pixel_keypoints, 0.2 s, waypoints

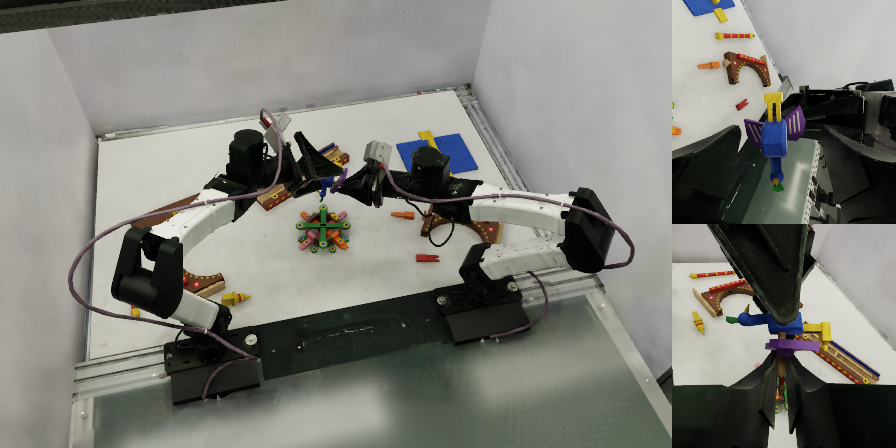R 18 -81 1206, -97 -15 21, 22 -89 40, 6. L -16 -103 1195, 86 -25 45, 38 -27 -88, 82. Camera 1148, 0 -62 -78

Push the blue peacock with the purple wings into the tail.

R563455499507449499510437498 L443447499504415494486440500
